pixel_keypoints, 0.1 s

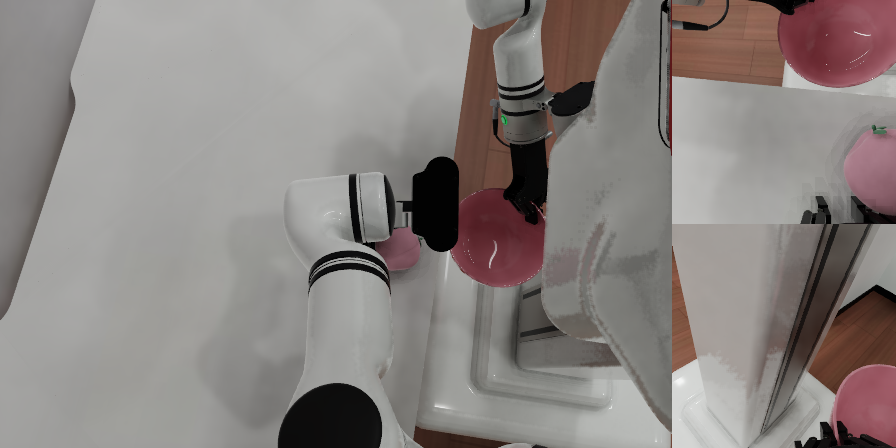R 296 -13 852, 26 80 55, -79 50 -35, 5. L 45 -4 796, 10 2 99, -2 100 -2, 25. Camera 792, 0 -25 -97

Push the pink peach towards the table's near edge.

R692382500703481499694491501 L526494500530519500531476500
